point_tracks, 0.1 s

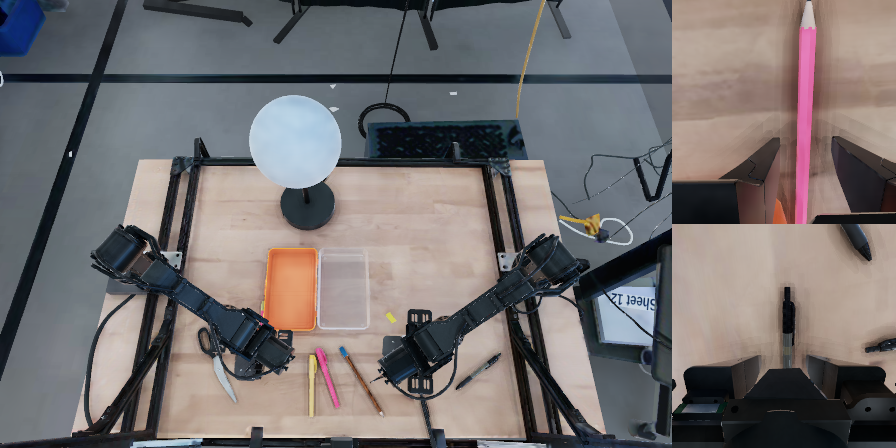R 192 310 977, 4 39 92, -7 92 -39, 47. L -190 291 987, -3 39 92, -100 -4 -1, 30. Camera 1033, -1 -41 -91
0: (424.1, 347.9, 0.866)
1: (416.1, 339.1, 0.990)
2: (416.3, 368.1, 0.964)
10: (249.2, 337.3, 0.877)
11: (247.3, 343.6, 0.987)
12: (268.0, 344.4, 0.987)

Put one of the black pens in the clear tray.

0: (423.7, 348.3, 0.870)
1: (415.8, 339.5, 0.993)
2: (416.0, 368.1, 0.968)
10: (249.8, 337.1, 0.882)
11: (247.9, 343.6, 0.992)
12: (268.0, 344.4, 0.993)
